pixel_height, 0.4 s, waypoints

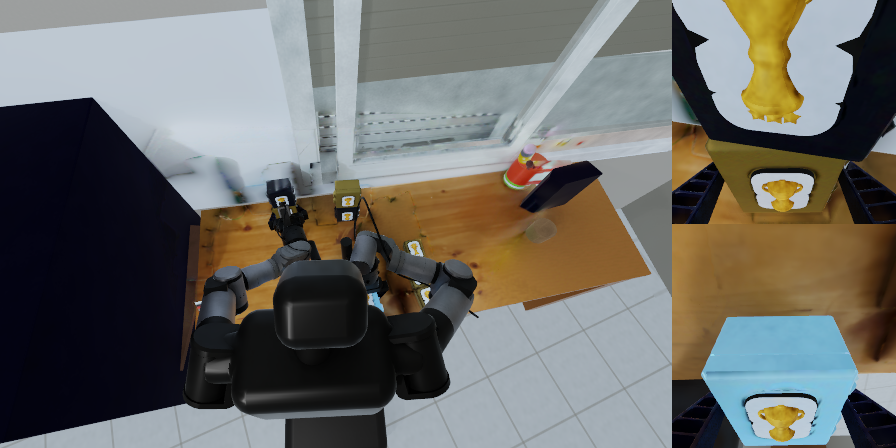R 96 1153 229, 5 96 -26, 98 0 19, 86. L -219 1148 600, -31 31 90, 95 0 33, 90. Camera 1242, -1 91 42, 100 1 0

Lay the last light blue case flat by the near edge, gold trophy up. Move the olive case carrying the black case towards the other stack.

R365306075495500499485 L285208094500500500481
